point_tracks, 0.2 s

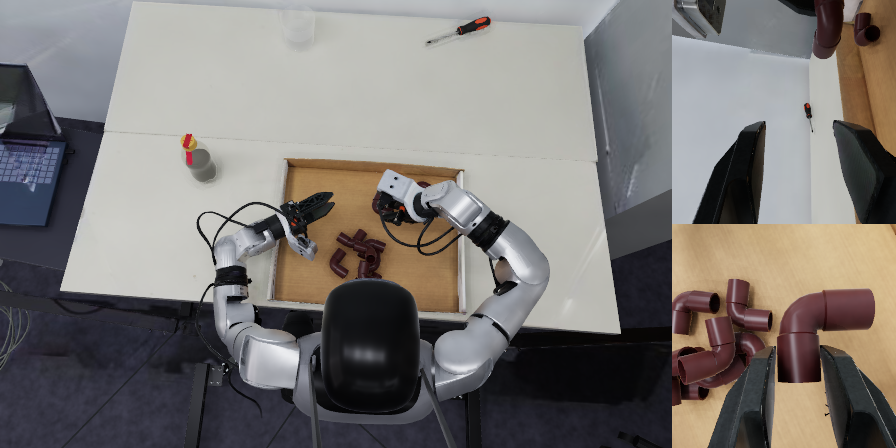R 105 -24 960, -54 11 83, 44 -81 39, 22. L -15 -46 949, 89 -44 16, 3 39 92, 38. Camera 1003, 2 -32 -95
0: (429.0, 203.3, 0.860)
1: (383.4, 220.4, 0.951)
2: (391.6, 203.9, 0.968)
10: (274.5, 227.3, 0.930)
11: (329.0, 207.3, 0.975)
12: (327.7, 194.8, 0.922)

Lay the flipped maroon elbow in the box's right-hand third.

0: (458.3, 210.4, 0.890)
1: (413.9, 219.6, 0.988)
2: (420.1, 208.5, 0.998)
10: (263.1, 227.1, 0.927)
11: (315.5, 203.0, 0.977)
12: (315.6, 193.1, 0.921)
